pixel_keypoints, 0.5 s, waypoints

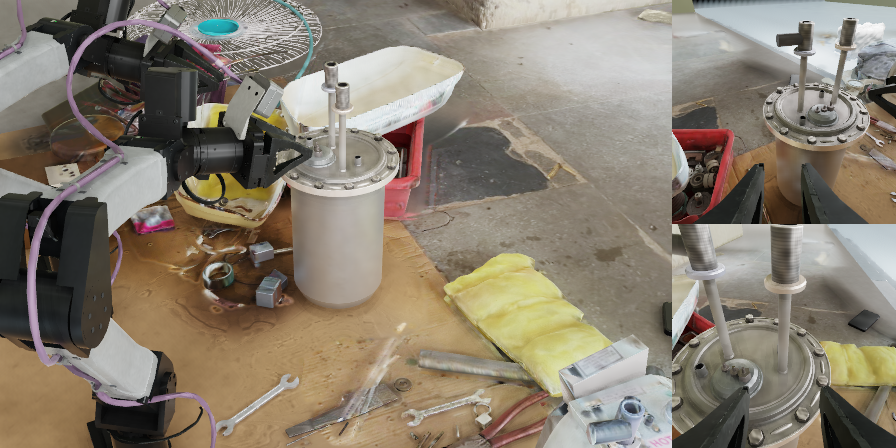R -55 -100 1116, 84 -9 54, 51 47 -72, 39. L -177 -205 1227, 97 23 -2, -15 57 -81, 20. Camera 859, 0 -82 -58

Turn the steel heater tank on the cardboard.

R374367507454350497470377499 L296256500373293501381277498
